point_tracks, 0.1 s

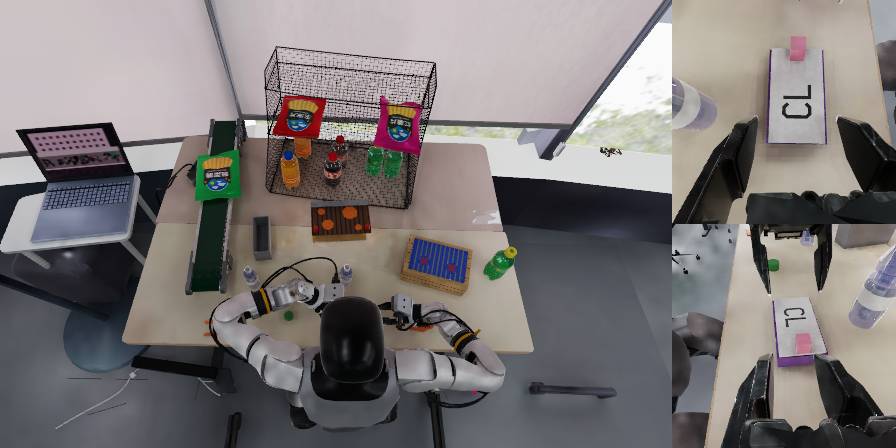R 119 258 1085, -89 13 44, 13 -84 52, 29. L 7 242 1104, 65 41 64, -4 86 -51, 59. Camera 1126, 2 -51 -86
0: (418.6, 312.6, 1.032)
1: (376.8, 322.2, 1.072)
2: (378.1, 305.7, 1.098)
10: (309.6, 295.2, 1.027)
11: (337.9, 320.3, 1.084)
12: (338.8, 294.1, 1.124)

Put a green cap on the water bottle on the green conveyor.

0: (428.0, 321.2, 0.991)
1: (383.8, 326.4, 1.039)
2: (387.2, 309.5, 1.065)
10: (300.1, 295.5, 1.008)
11: (329.7, 317.8, 1.070)
12: (329.4, 295.2, 1.105)
